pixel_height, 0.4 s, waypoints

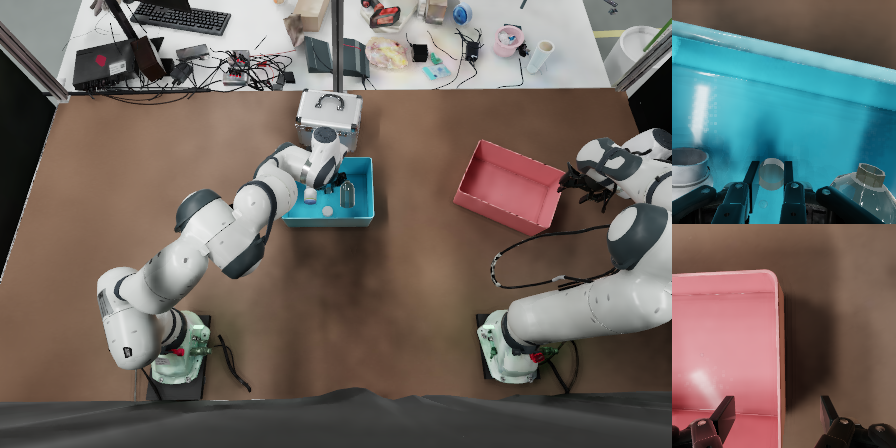R 758 1147 562, -11 99 5, 88 12 -45, 73. L -40 1295 662, 0 100 0, 98 0 21, 23. Camera 1315, -1 93 37, 100 1 0

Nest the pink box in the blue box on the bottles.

R570194166500499500499 L329189020500500500477
